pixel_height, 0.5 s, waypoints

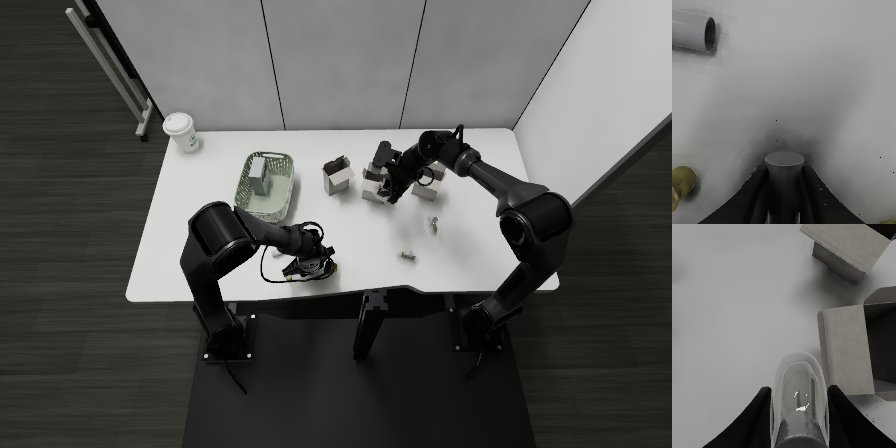R 121 760 526, -42 89 18, 36 -2 93, 28. L -84 916 368, -9 98 18, 89 0 46, 17. Camera 934, -1 88 48, 100 1 0

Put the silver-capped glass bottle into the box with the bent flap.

R380164179499494499489 L309267016500501500494
